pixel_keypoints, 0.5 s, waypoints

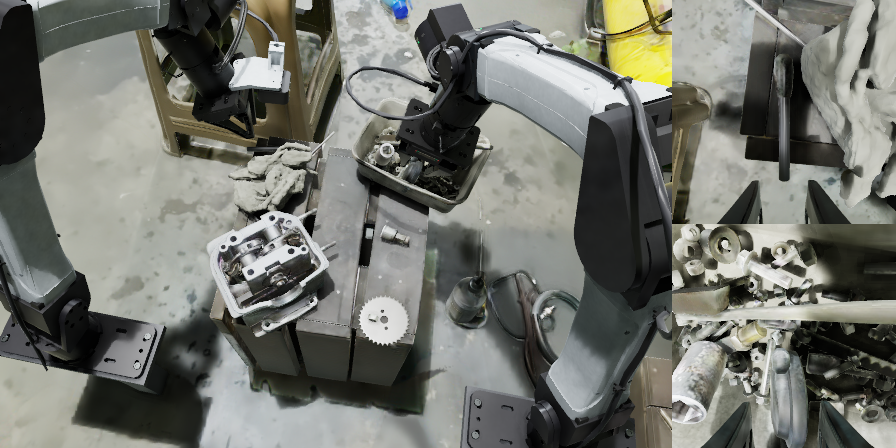R 117 -88 761, -21 36 91, 92 40 5, 34. L -132 -149 786, 33 49 81, -3 86 -51, 23. Camera 701, 0 -45 -90

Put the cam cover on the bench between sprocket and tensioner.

R609357521560411518596436516 L370264500411371499414334501
